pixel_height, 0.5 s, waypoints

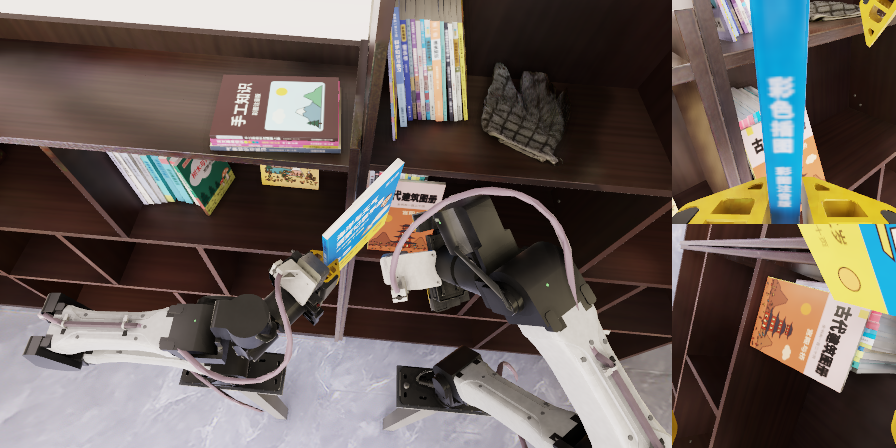R 159 583 286, -20 82 54, -22 -57 79, 93. L -1 591 277, 66 4 75, 74 9 -67, 10. Camera 950, 1 86 51, 100 -2 0

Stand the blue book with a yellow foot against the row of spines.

R426256367500500500501 L346276251483533516490
